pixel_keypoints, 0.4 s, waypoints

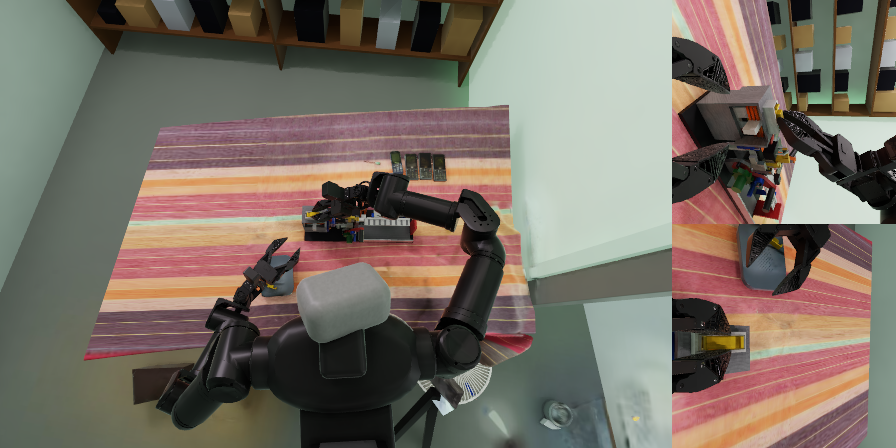R -78 -37 1182, -70 20 69, 2 -95 30, 16. L -159 74 1188, 61 -70 37, 79 59 -20, 57. Camera 1286, -2 -30 -96

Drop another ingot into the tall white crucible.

R502473501479495498479475502 L435567501466540499448520501
